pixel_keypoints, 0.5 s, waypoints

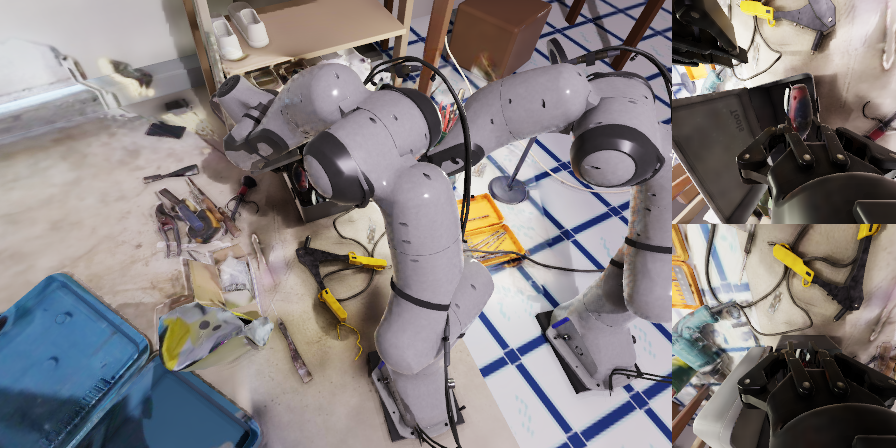R 33 -80 1154, -3 42 91, -94 29 -16, 33. L -109 -151 1205, 37 44 82, -92 31 25, 40. Camera 1056, 0 -58 -81

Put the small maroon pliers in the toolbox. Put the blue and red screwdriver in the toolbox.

R549432463561457472524475463 L463385519478420516483415526
